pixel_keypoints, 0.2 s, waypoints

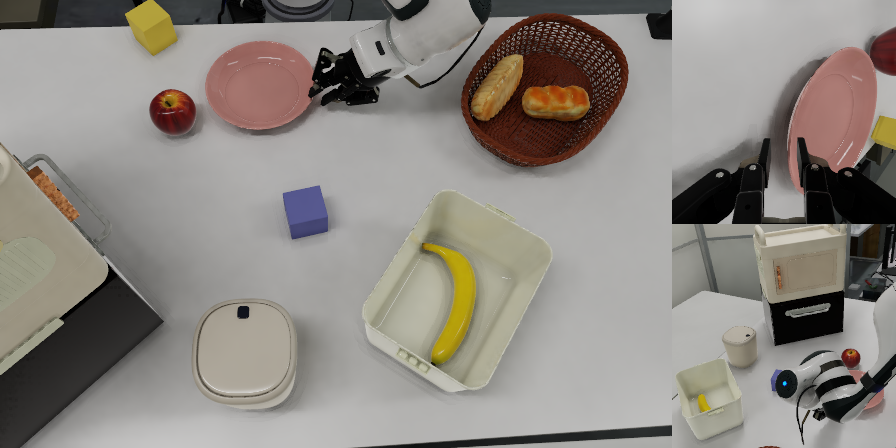R -28 -232 1005, -65 23 73, -74 -41 -53, 26. Camera 858, 2 -42 -91

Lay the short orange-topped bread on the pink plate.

R553233456524301473486268448
